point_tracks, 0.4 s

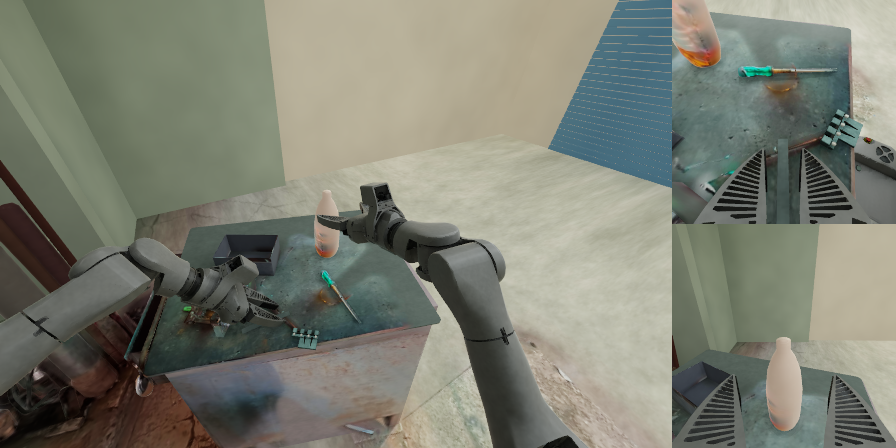R 14 -32 728, -44 -22 87, 88 -27 38, 118. L -156 233 703, 54 48 69, 45 52 -72, 44. Base. Camera 622, 0 -81 -59
0: (365.4, 221.7, 0.623)
1: (318.0, 219.1, 0.701)
2: (363.2, 205.9, 0.754)
10: (239.2, 300.4, 0.621)
11: (279.5, 323.4, 0.680)
12: (272.2, 304.5, 0.727)
base: (0.000, 0.000, 0.000)

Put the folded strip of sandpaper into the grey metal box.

0: (365.3, 221.7, 0.623)
1: (317.6, 219.2, 0.701)
2: (363.4, 205.8, 0.754)
10: (239.8, 300.5, 0.622)
11: (280.1, 323.4, 0.681)
12: (272.8, 304.4, 0.728)
